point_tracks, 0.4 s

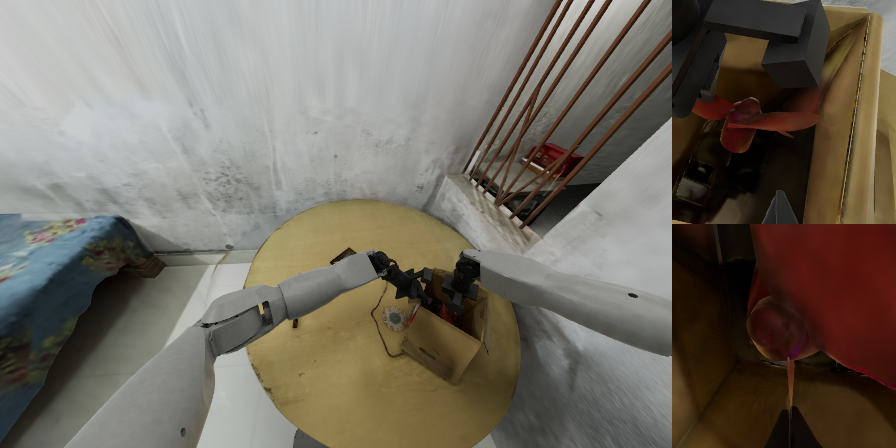R 444 287 706, 14 80 59, -80 -26 54, 1. L 303 254 648, 80 60 10, -38 62 -68, 0. Base. Camera 817, 0 -74 -67
0: (462.3, 280.5, 0.636)
1: (457.5, 301.6, 0.701)
2: (451.1, 299.0, 0.712)
10: (397.4, 277.9, 0.636)
11: (423.8, 300.4, 0.641)
12: (424.2, 295.2, 0.655)
base: (0.000, 0.000, 0.000)

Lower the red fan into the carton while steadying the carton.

0: (460.2, 282.6, 0.645)
1: (455.5, 303.3, 0.710)
2: (449.5, 300.8, 0.721)
10: (396.9, 279.3, 0.640)
11: (422.5, 301.9, 0.647)
12: (422.9, 296.8, 0.660)
